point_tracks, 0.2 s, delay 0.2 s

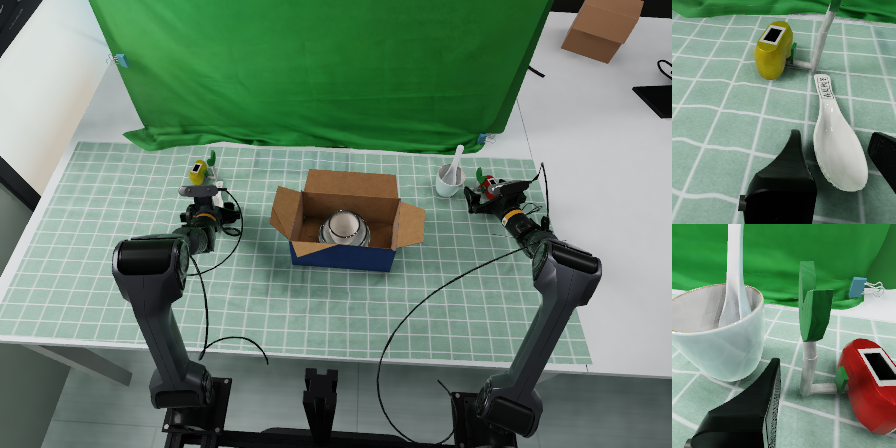R 410 -98 1136, -26 -62 74, 96 -21 16, 98. L -316 -47 1091, -9 -36 93, 100 -6 7, 60. Camera 938, 3 -52 -85
0: (510.1, 214.3, 1.047)
1: (465.5, 192.5, 1.127)
2: (504.6, 183.9, 1.145)
10: (206.9, 222.4, 0.980)
11: (231.5, 205.5, 1.094)
12: (200.7, 207.2, 1.088)

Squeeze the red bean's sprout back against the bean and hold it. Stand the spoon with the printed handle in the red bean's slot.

0: (510.1, 214.9, 1.048)
1: (465.8, 192.9, 1.130)
2: (505.4, 185.2, 1.148)
10: (206.9, 222.5, 0.980)
11: (231.5, 205.6, 1.094)
12: (200.8, 207.2, 1.089)
